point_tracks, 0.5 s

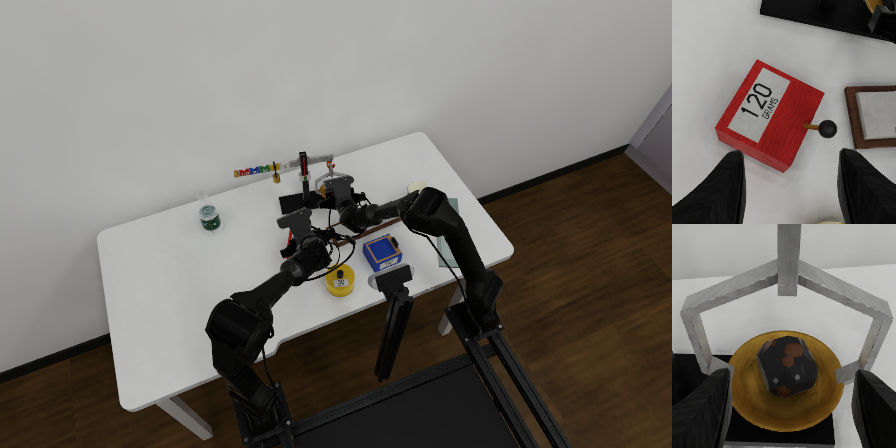R 1 -103 1411, -21 -43 88, 97 -20 14, 50. L -80 36 1176, -16 -13 98, 92 -39 9, 39. Camera 1181, 0 -58 -81
0: (345.0, 206.5, 1.306)
1: (325.4, 193.7, 1.406)
2: (346.9, 189.5, 1.416)
10: (310.1, 246.0, 1.059)
11: (315.8, 233.3, 1.179)
12: (295.2, 242.1, 1.173)

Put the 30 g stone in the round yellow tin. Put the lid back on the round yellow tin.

0: (344.9, 206.5, 1.306)
1: (325.4, 193.7, 1.406)
2: (346.9, 189.6, 1.416)
10: (328.0, 263.3, 1.082)
11: (334.4, 254.0, 1.204)
12: (312.8, 259.4, 1.198)
